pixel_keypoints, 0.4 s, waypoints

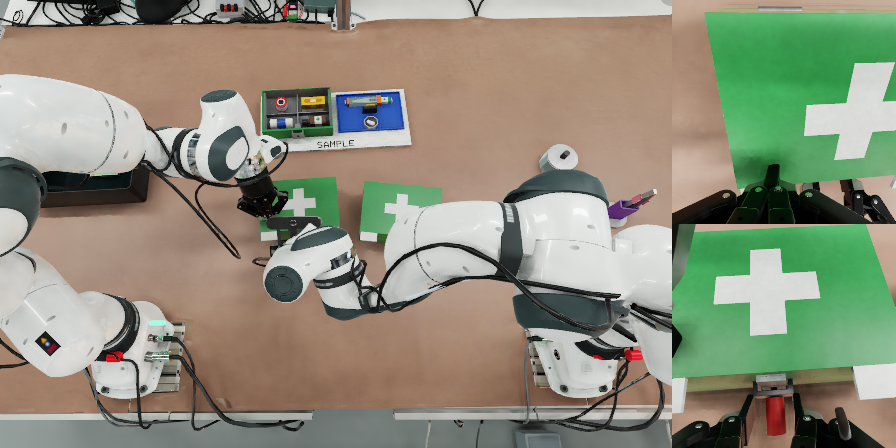R -91 50 1046, 1 -17 99, 100 -2 -1, 36. L -163 -8 1013, 17 66 73, 98 -14 -10, 0. Camera 1034, -1 -35 -94

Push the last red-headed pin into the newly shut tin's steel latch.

R461549499454532499478531499 L419455511438503511430505511
